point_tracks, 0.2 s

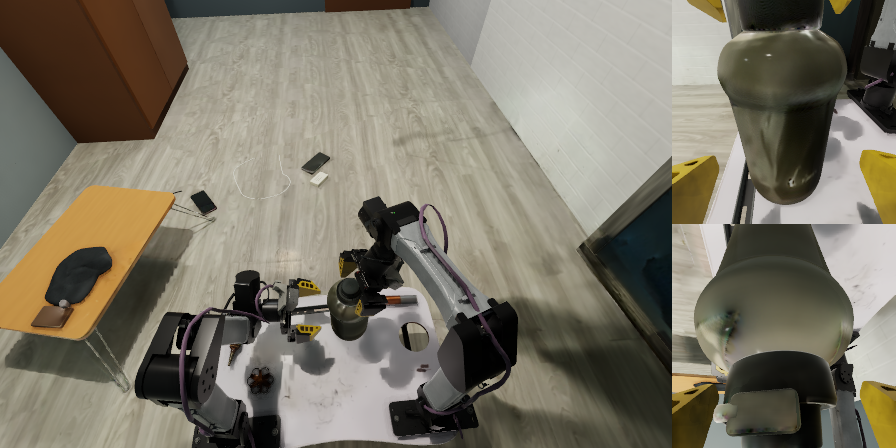R 37 156 728, -45 70 56, 32 71 -63, 94. L -50 217 799, 100 0 8, 5 76 -64, 94. Camera 881, -2 -62 -78
0: (379.4, 258.2, 0.661)
1: (343.9, 271.5, 0.764)
2: (361.3, 313.1, 0.692)
10: (268.6, 310.5, 0.790)
11: (316.6, 331.6, 0.762)
12: (316.2, 289.2, 0.836)

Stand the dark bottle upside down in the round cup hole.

0: (379.3, 257.2, 0.665)
1: (344.6, 269.4, 0.770)
2: (361.7, 311.1, 0.699)
10: (268.5, 310.6, 0.790)
11: (316.6, 331.6, 0.762)
12: (316.2, 289.3, 0.836)
